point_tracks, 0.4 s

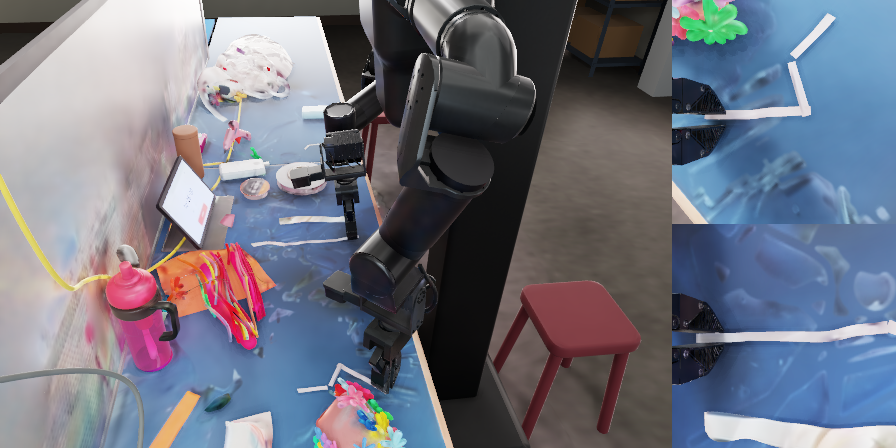R 40 25 1327, 12 80 58, -6 -58 81, 10. L 91 295 963, 0 81 58, 60 -46 65, 11. Camera 815, 0 -81 -58
0: (346.7, 194.4, 1.257)
1: (352.2, 237.2, 1.314)
2: (351.2, 230.2, 1.339)
10: (388.7, 338.9, 0.893)
11: (389.3, 377.7, 0.973)
12: (380.3, 388.7, 0.953)

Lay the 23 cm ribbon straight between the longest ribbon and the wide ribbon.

0: (346.6, 194.4, 1.257)
1: (352.1, 236.6, 1.317)
2: (351.3, 230.9, 1.337)
10: (387.7, 338.6, 0.894)
11: (386.6, 379.3, 0.970)
12: (380.8, 386.4, 0.957)
